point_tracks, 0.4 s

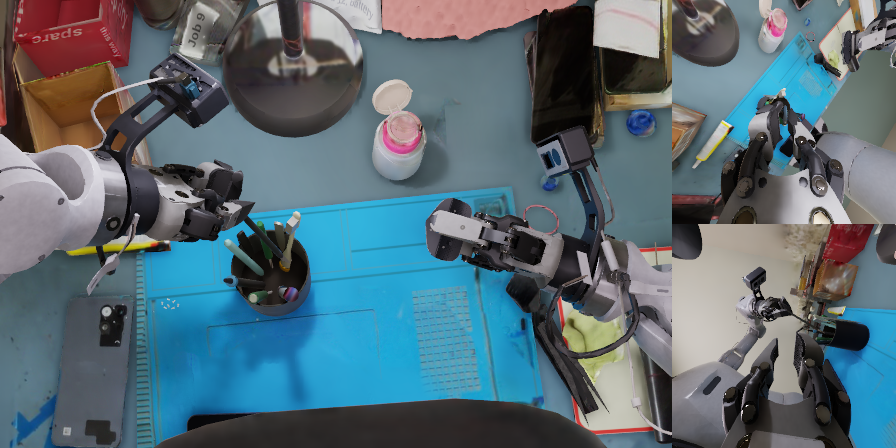R 96 -1 832, -95 -32 -5, -7 5 100, 21. L -92 -17 821, 63 1 78, 67 49 -56, 6. Camera 1022, 0 -23 -97
0: (556.8, 263.3, 0.838)
1: (442.1, 221.6, 0.811)
2: (434.0, 223.8, 0.852)
10: (132.3, 202.3, 0.728)
11: (245.4, 212.7, 0.814)
12: (228.4, 199.5, 0.828)

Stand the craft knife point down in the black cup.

0: (556.7, 263.5, 0.838)
1: (442.3, 221.6, 0.810)
2: (433.8, 223.8, 0.853)
10: (217.3, 246.4, 0.724)
11: (286.6, 239.7, 0.833)
12: (271.8, 225.6, 0.837)
